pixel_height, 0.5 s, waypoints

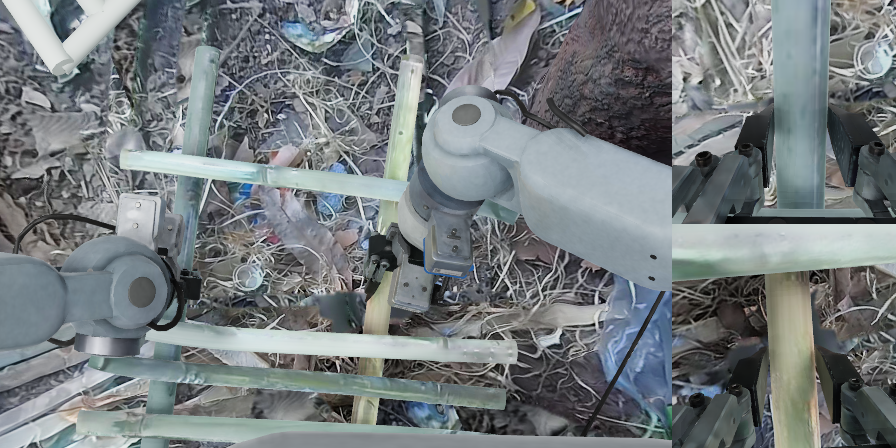R 55 1096 192, -26 91 -32, -96 -23 13, 32. L -193 1094 209, 1 98 20, 100 1 -9, 31. Camera 1183, 0 97 25, 100 0 0

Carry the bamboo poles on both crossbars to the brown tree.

R392302068500496499468 L190305069499497499469
